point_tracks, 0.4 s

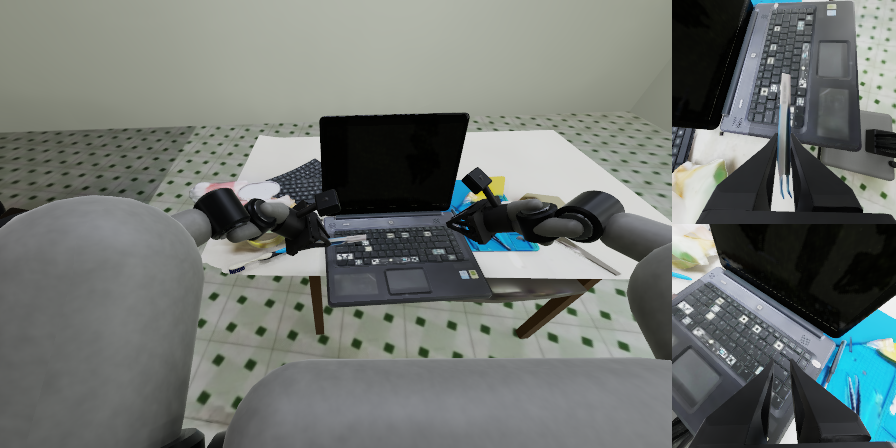R 275 -4 638, -49 7 87, 75 -48 46, 19. L -24 37 607, 64 36 68, 19 79 -59, 15. Base. Camera 551, 0 -70 -72
0: (506.9, 218.0, 0.534)
1: (449.1, 226.4, 0.629)
2: (458.3, 218.4, 0.647)
10: (283.8, 220.7, 0.526)
11: (326.6, 247.0, 0.597)
12: (324.0, 234.1, 0.618)
base: (0.000, 0.000, 0.000)

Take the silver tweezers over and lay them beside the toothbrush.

0: (511.6, 217.6, 0.545)
1: (457.9, 221.8, 0.651)
2: (469.4, 216.2, 0.664)
10: (260.7, 233.4, 0.509)
11: (305.3, 249.4, 0.597)
12: (302.5, 242.0, 0.608)
